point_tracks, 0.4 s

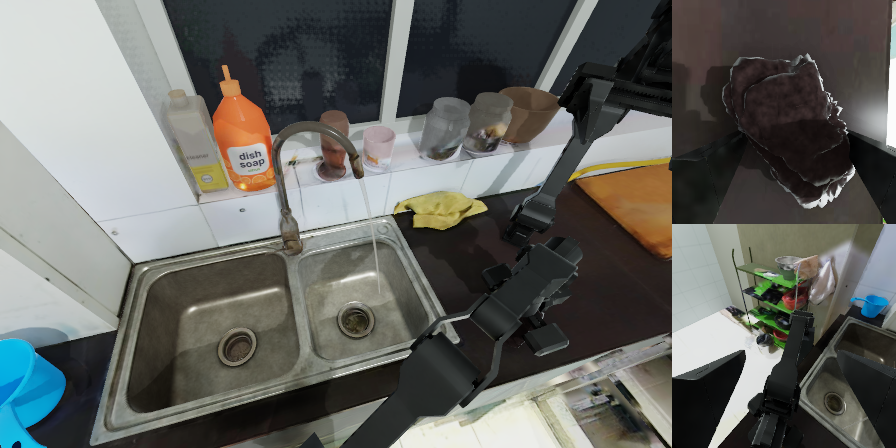R 358 -93 348, -54 83 -16, -80 -45 40, 86. L 401 211 642, 30 60 74, 23 70 -67, 85. Camera 653, 0 -67 -74
0: (664.8, 74.6, 0.367)
1: (685.4, 163.5, 0.327)
2: (580.3, 134.0, 0.369)
10: (524.2, 295.5, 0.553)
11: (530.2, 340.8, 0.607)
12: (499.6, 297.4, 0.677)

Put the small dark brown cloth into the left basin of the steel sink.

0: (664.8, 74.7, 0.367)
1: (685.4, 163.5, 0.327)
2: (580.3, 134.0, 0.369)
10: (523.5, 297.0, 0.559)
11: (529.6, 341.6, 0.612)
12: (499.1, 298.5, 0.683)
